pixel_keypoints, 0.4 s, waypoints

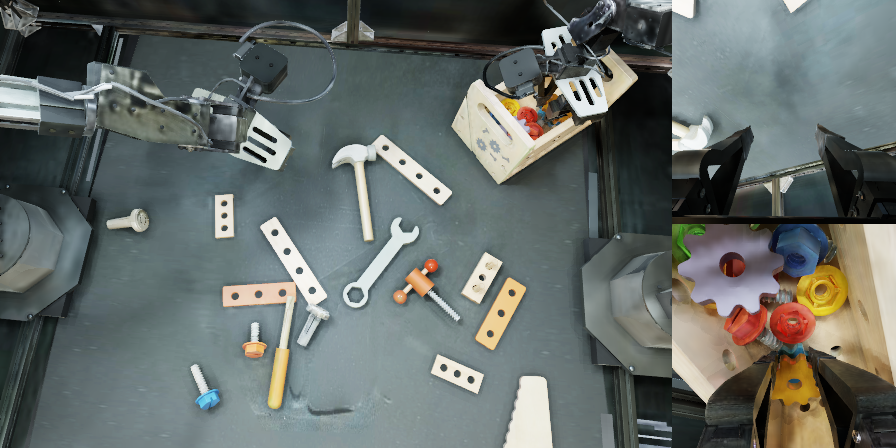R 342 -187 761, -3 34 94, -19 -93 33, 23. L -115 -133 711, 19 -13 97, -86 -50 10, 60. Camera 711, 0 -29 -96

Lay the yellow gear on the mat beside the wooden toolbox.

R772185381729291402722263398 L393363500
